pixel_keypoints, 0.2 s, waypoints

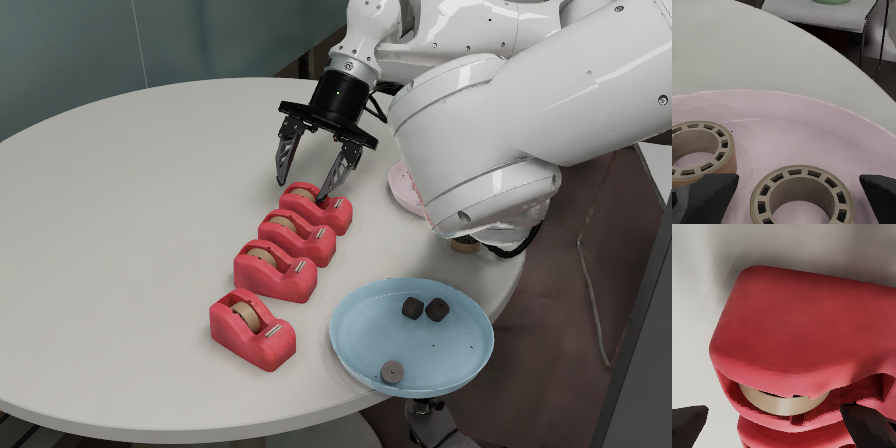R -48 -53 974, -40 91 -1, 91 40 -14, 49. L 202 -81 1062, 1 -19 98, 100 0 -1, 47. Camera 562, 0 -82 -57

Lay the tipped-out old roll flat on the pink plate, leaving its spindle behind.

R500329500443429500490461500 L645436500654422500605421500
